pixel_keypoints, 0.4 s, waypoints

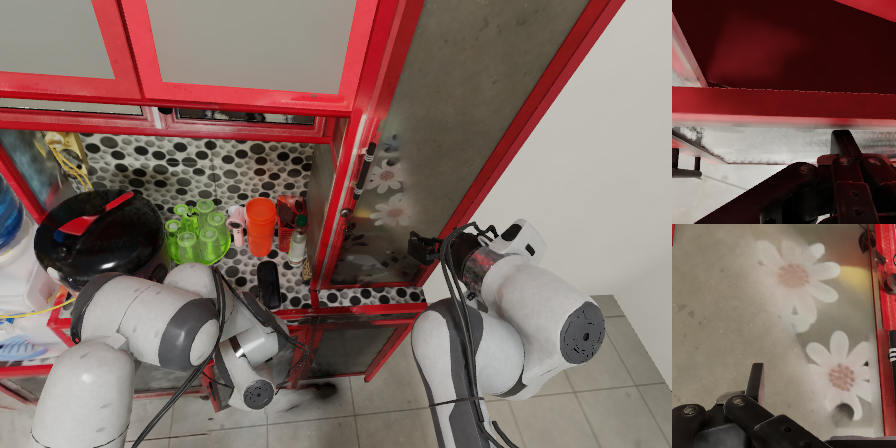R 185 19 742, -26 -30 92, -97 7 -25, 87. L -267 411 1195, -28 8 96, 91 -31 29, 0. Camera 1095, 17 -61 -78

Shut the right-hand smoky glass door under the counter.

R631551500621512501569518499 L411699516415680517406682516
